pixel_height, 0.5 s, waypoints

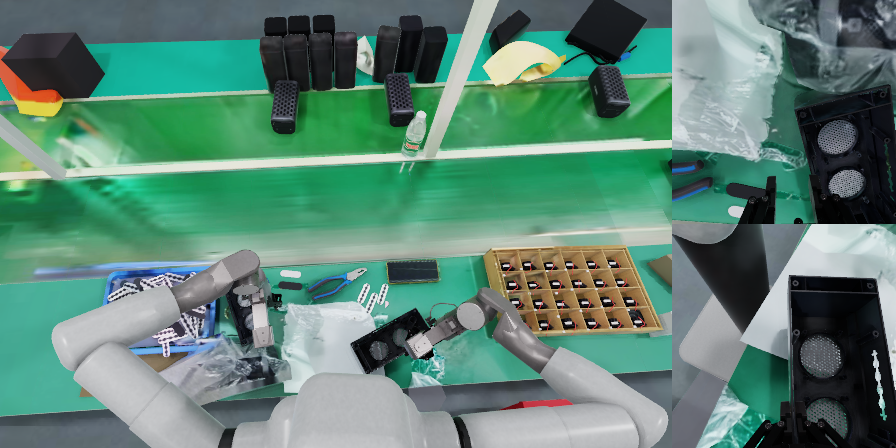R 201 1081 122, -51 82 -27, -46 0 89, 4. L -190 1074 240, 2 100 -10, -98 0 -19, 31. Camera 1177, 0 90 43, 100 0 0

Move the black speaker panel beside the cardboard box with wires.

R432347096501521499496 L259300091501474500501
